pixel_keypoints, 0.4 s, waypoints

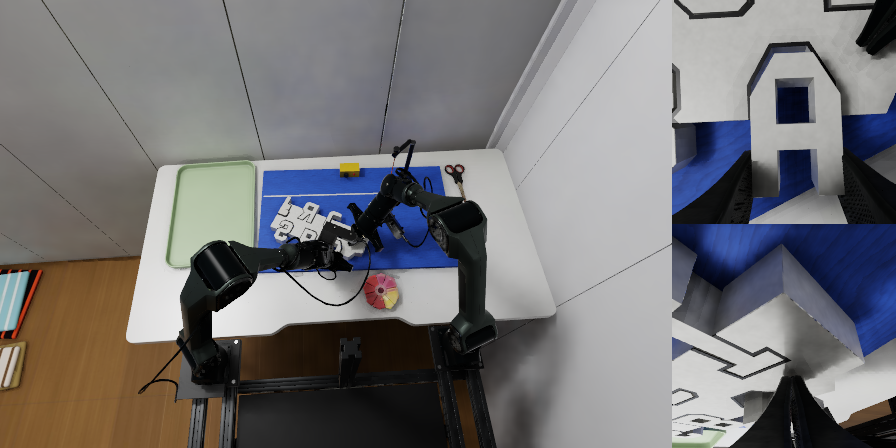R 49 52 1108, -48 63 61, 47 77 -43, 0. L -20 96 1088, 16 10 98, 91 37 -18, 42. Camera 1057, 0 -47 -88

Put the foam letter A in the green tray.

R539497517518533517521541517 L485543488500548491487539487
